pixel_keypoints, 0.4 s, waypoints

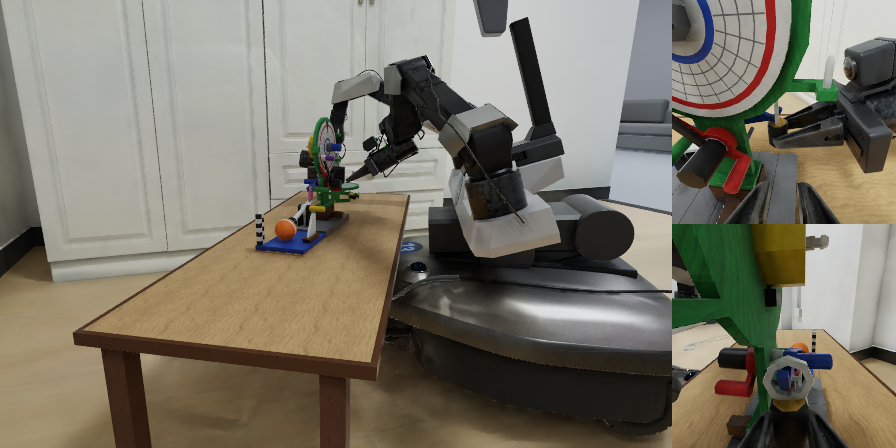R -39 -111 1216, -14 48 -86, -99 -4 14, 22. L 41 -126 1196, -83 47 30, 20 -24 95, 20. Camera 600, 0 -97 -25

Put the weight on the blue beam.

R493426500491451502483450499 L552399500516431503514434497
